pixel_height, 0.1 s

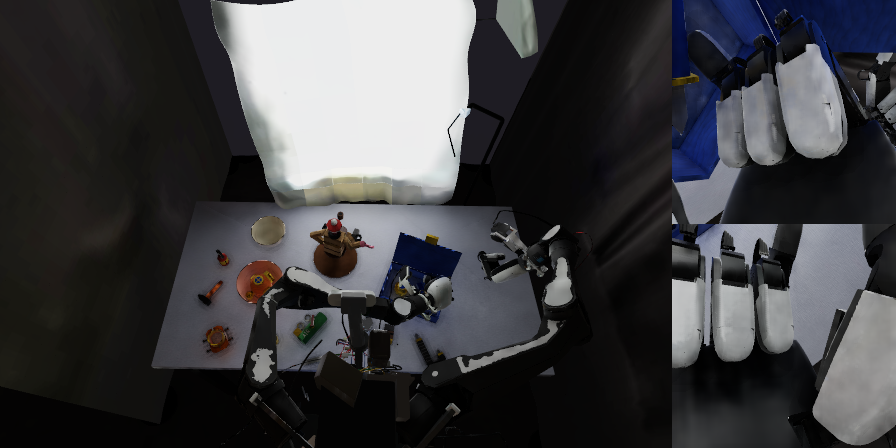R 446 1038 569, 0 56 83, 42 -75 51, 46, tips 33 109 76, 35 38 82, 22 77 10, 38 76 -3, 52 74 -17. L 256 1170 479, -5 98 17, 96 0 29, 16, tips 33 -89 72, 34 -46 74, 21 -71 12, 36 -70 -1, 51 -70 -13. Camera 1200, -1 85 53, 100 2 0

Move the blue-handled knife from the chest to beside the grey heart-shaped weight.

R489246162500500500497t500500500i500500500 L422287058500498500484t500499500i500500500
